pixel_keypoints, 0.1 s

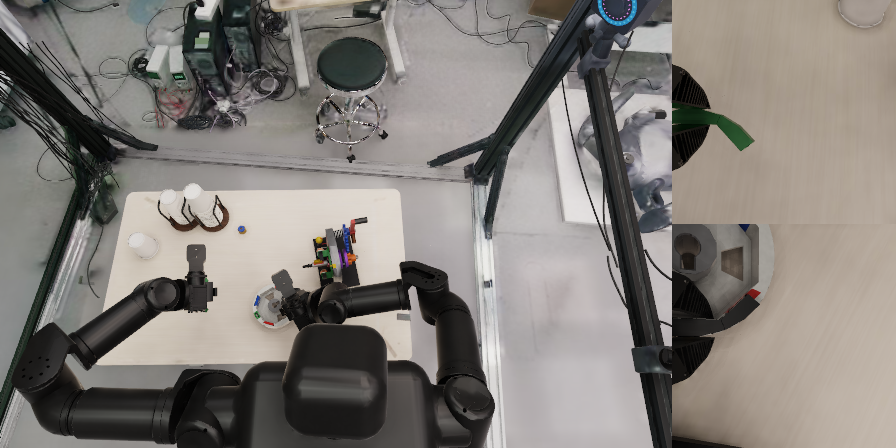R -144 228 1279, -25 -6 97, 86 -48 19, 14. L -411 212 1201, -28 20 94, 96 0 29, 12. Camera 1288, -1 -38 -93

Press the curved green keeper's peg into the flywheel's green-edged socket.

R461620500453608501458604499 L372606494379609493372610496
